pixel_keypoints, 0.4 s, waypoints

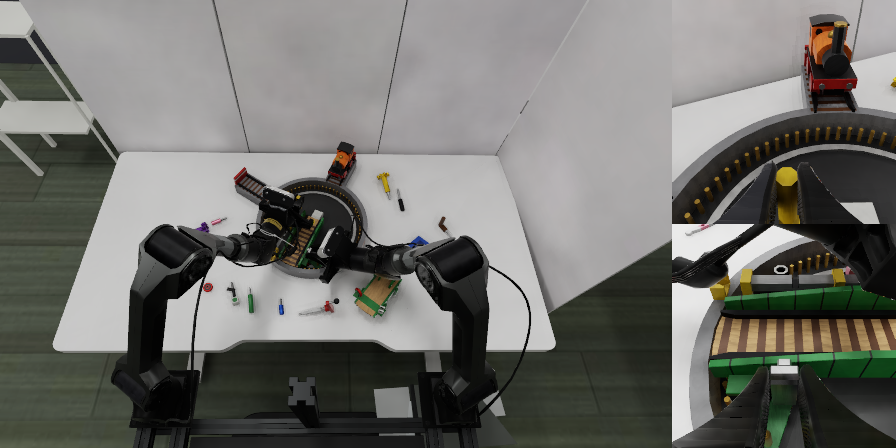R -56 73 984, -81 -6 59, 41 -78 48, 16. L -101 -64 1029, 37 -56 74, 92 36 -18, 11. Camera 939, 3 -51 -86

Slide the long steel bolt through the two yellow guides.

R517551500477547504480538496 L440505497464469499458465497
